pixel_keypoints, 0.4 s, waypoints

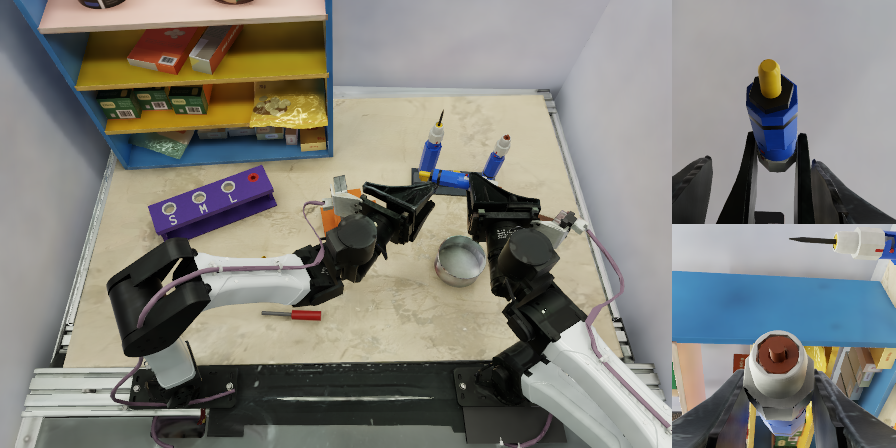R 240 -66 810, 8 -84 53, 11 54 83, 28. L 154 -48 815, 56 -70 44, -9 -58 -81, 46. Camera 949, 0 -49 -87

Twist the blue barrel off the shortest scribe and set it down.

R645533500641437515639448486 L565512507600422512599457505
